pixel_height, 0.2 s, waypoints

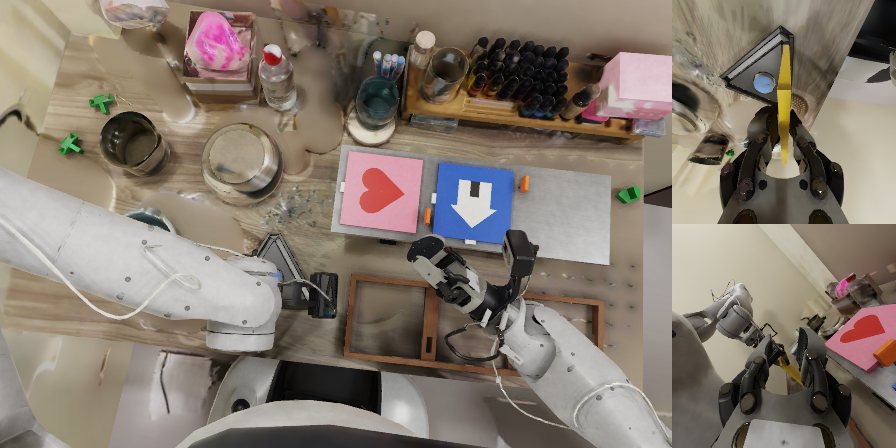R 121 692 77, -78 -36 51, 13 71 69, 34. L -122 802 8, -6 100 3, -4 3 -100, 9. Camera 913, 0 99 17, 100 0 0

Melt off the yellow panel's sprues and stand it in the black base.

R418253222500500500501 L260302107499500497491
